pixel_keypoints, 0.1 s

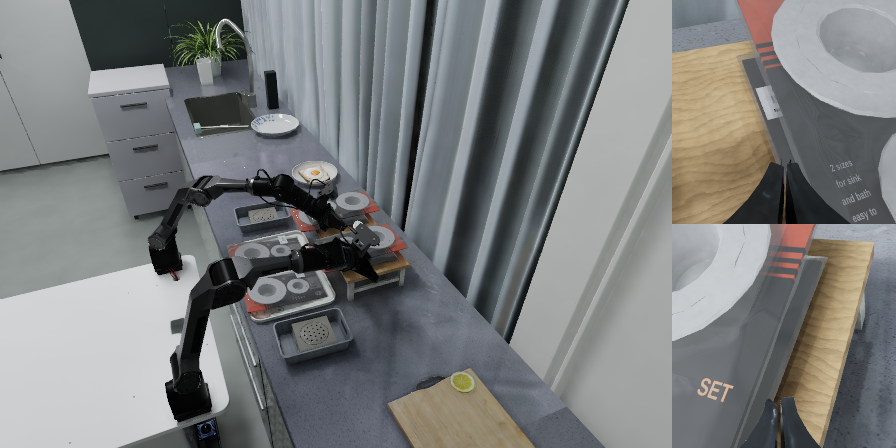R 86 103 1268, 46 12 88, 67 61 -43, 0. L 19 6 1397, 79 51 33, 6 48 -88, 0. Camera 977, 0 -81 -59

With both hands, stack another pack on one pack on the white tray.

R510551506526552506531558506 L476476504507508503507504503
